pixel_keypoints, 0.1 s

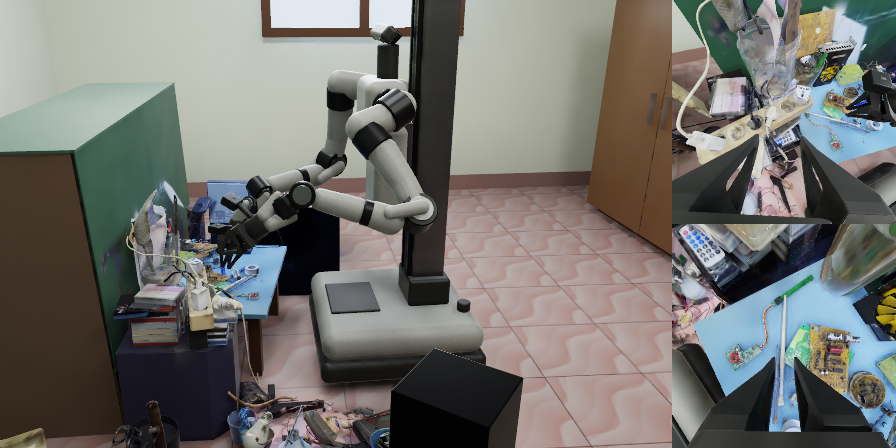R -330 122 1836, -26 95 -14, -86 -17 48, 22. L -274 59 1554, -75 49 44, 31 -33 89, 50. Base. Camera 830, 0 -94 -34

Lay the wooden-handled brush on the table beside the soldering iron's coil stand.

R402506494397565493384560497 L426500500401526502386543498 B500500500
